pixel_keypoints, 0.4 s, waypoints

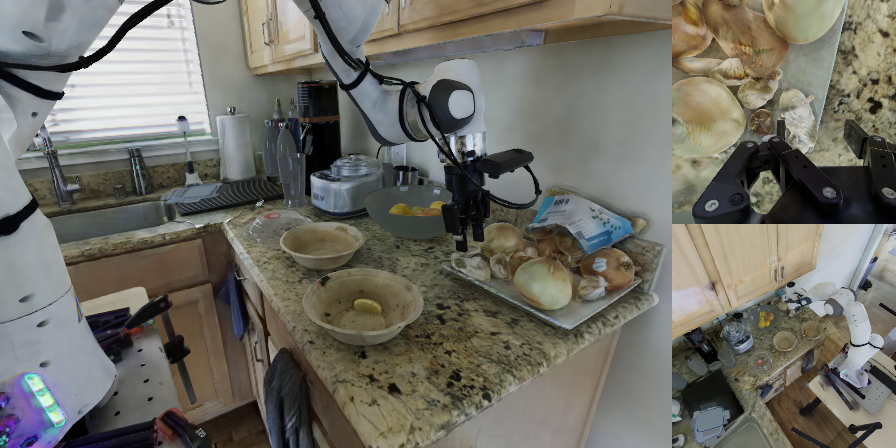R 276 39 720, 17 96 23, -74 28 -61, 63. Camera 402, -4 -93 -36

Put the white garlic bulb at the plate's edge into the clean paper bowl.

R633440507647516511626536506
